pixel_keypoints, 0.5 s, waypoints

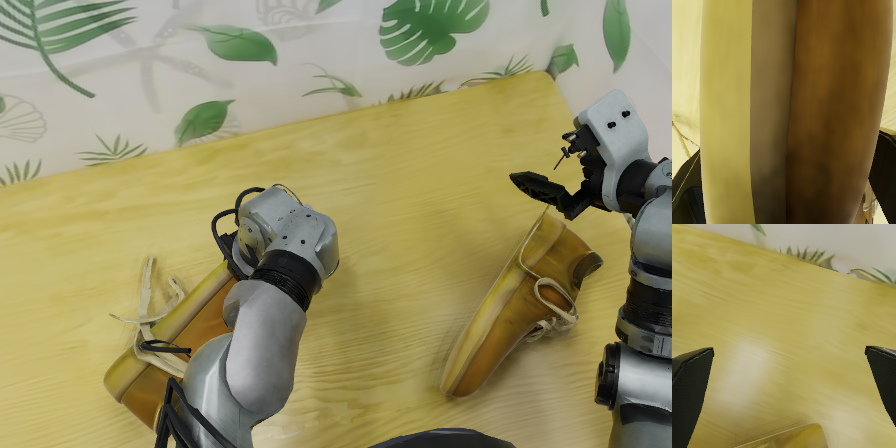R 237 -74 634, -50 -32 80, 80 -53 29, 82. L -104 77 689, -24 48 85, 64 73 -24, 62. Camera 731, 0 -41 -91

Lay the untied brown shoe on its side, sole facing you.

R808446500 L428526497427611505406573491
